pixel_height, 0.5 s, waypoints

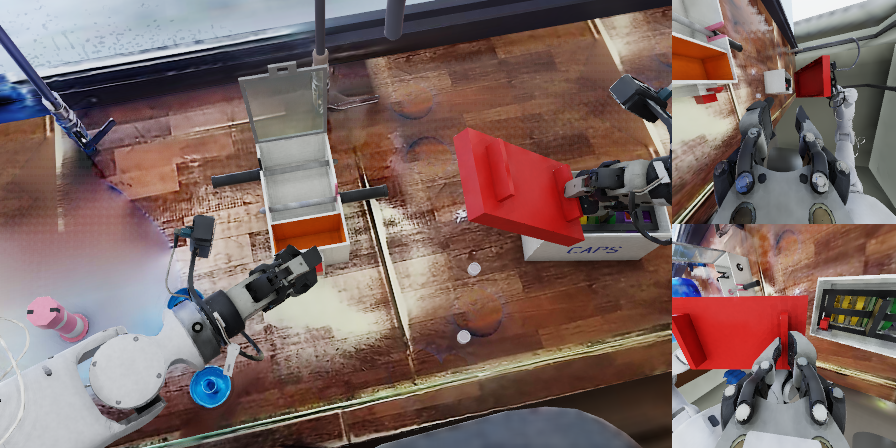R 309 689 332, -55 79 27, 83 56 4, 8. L -35 704 241, 78 17 60, 26 -96 -6, 28. Camera 898, 0 92 38, 100 0 0

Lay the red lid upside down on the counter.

R513205209496496534492 L334243194491499479501
